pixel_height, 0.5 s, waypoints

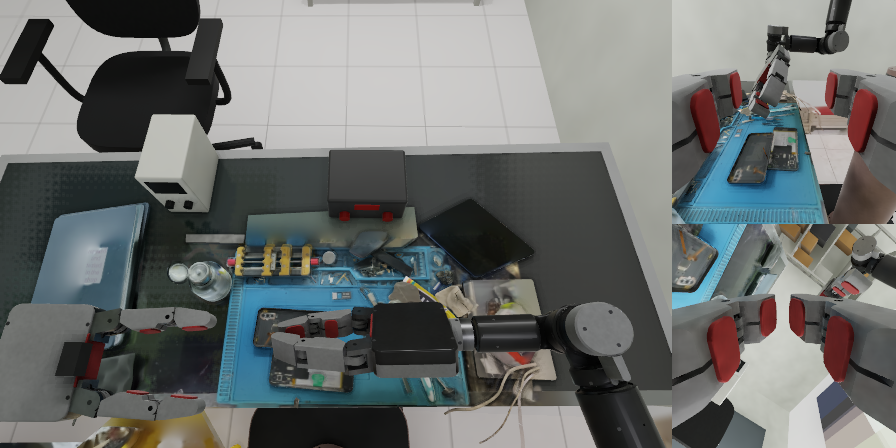R -105 595 55, -99 13 -1, -10 -82 -56, 21. L -199 528 20, 100 6 0, -1 3 -100, 95. Base. Camera 732, -2 92 39, 100 2 0

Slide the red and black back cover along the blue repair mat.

R288323088587481477499 L201361204500500500503
